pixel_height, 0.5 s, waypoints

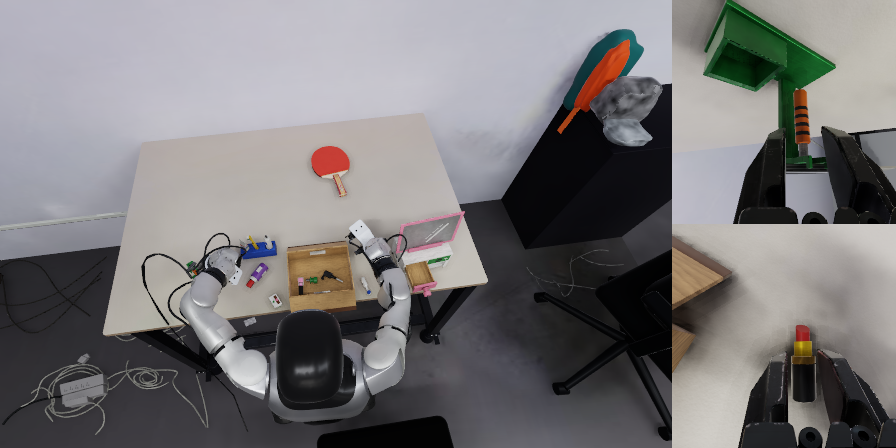R 90 1034 575, -13 83 55, 78 -25 57, 20. L -412 977 456, -63 76 17, -26 -1 -97, 23. Camera 1051, -1 84 54, 100 1 0

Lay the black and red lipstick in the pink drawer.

R367246015499500498495 L203271074500500500501
